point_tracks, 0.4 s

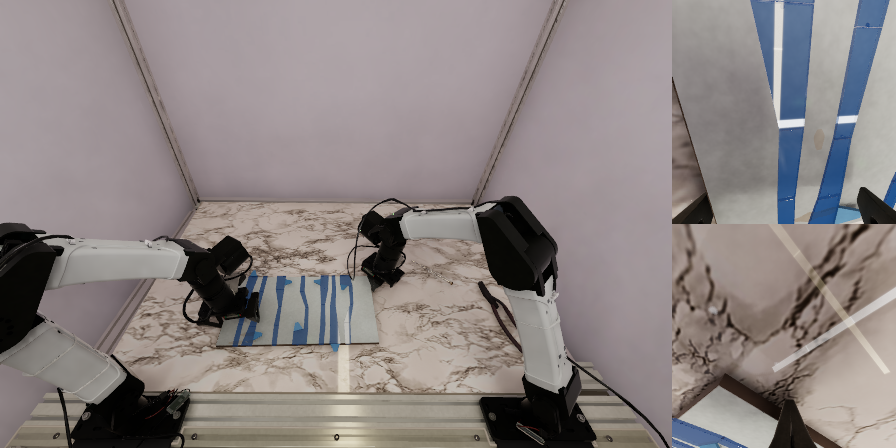R 113 185 769, -17 78 61, 73 51 -46, 0. L -246 245 674, 18 75 64, 98 -17 -8, 94. Camera 647, 2 -77 -64
0: (386.8, 259.0, 0.696)
1: (372.3, 285.7, 0.774)
2: (377.8, 290.0, 0.765)
10: (216.8, 293.4, 0.597)
11: (260.6, 317.5, 0.670)
12: (217.6, 324.1, 0.678)

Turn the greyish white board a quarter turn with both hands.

0: (385.7, 258.2, 0.698)
1: (370.5, 284.8, 0.775)
2: (375.9, 289.2, 0.766)
10: (217.0, 293.9, 0.596)
11: (261.3, 317.6, 0.669)
12: (218.2, 325.1, 0.677)
